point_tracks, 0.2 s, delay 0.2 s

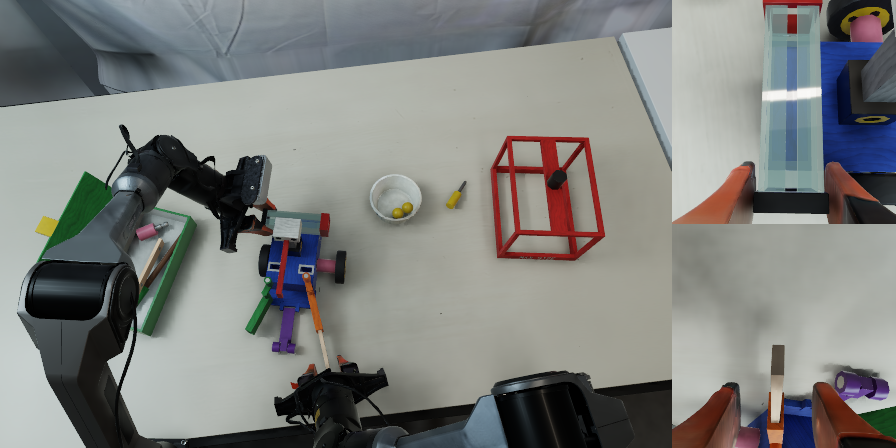R -14 228 795, -11 -21 97, -97 24 -5, 30. L -118 -7 869, 59 37 72, -10 92 -38, 31. Camera 867, -4 -39 -92
0: (335.5, 413.0, 0.679)
1: (342.6, 365.1, 0.796)
2: (312.1, 373.2, 0.794)
10: (213.6, 191.2, 0.783)
11: (264.9, 233.7, 0.859)
12: (269.6, 206.6, 0.878)

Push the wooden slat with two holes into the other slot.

0: (336.8, 403.0, 0.704)
1: (342.6, 358.1, 0.822)
2: (312.8, 366.3, 0.818)
10: (213.6, 191.2, 0.783)
11: (266.4, 225.4, 0.865)
12: (268.2, 214.7, 0.872)
